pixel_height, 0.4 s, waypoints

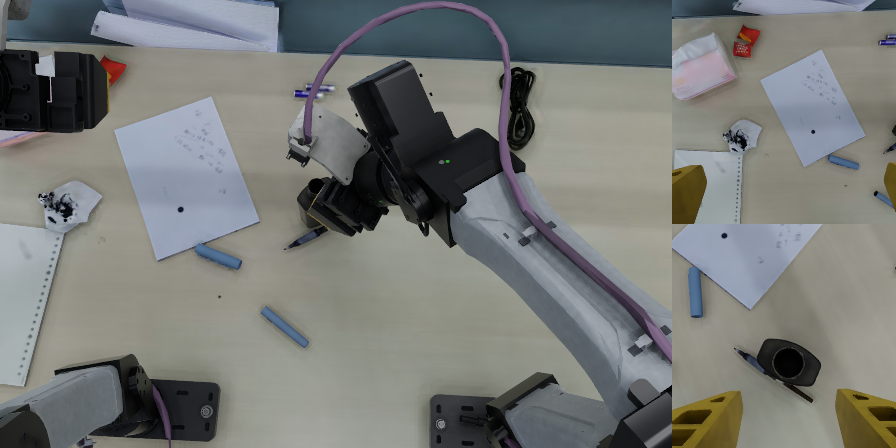R -2 650 247, -49 83 25, 47 1 88, 49. L -272 481 273, 5 89 45, 100 -2 -6, 94. Camera 796, 0 96 29, 100 0 0

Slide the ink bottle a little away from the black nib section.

R316187105501500500499
